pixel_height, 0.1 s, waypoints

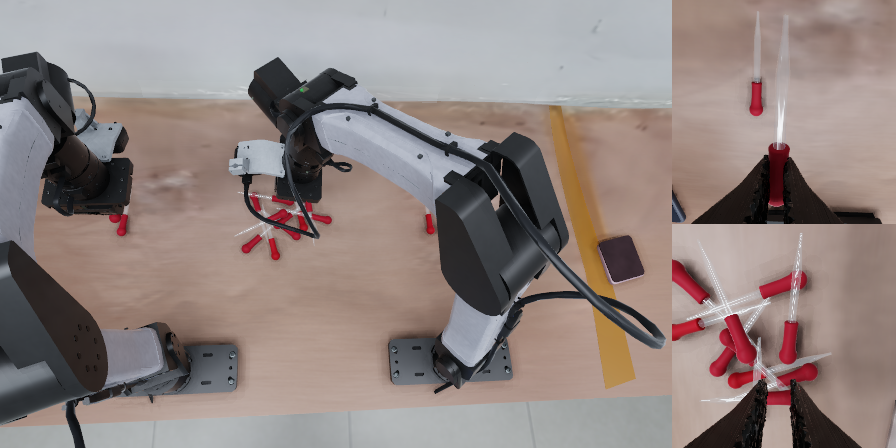R -17 649 279, -16 99 -3, 1 3 100, 17. L -275 611 227, 1 100 -3, 100 -1 6, 10. Camera 717, 8 94 32, 100 -9 0

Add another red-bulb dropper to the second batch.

R283193044503508506501 L126210066503504501491
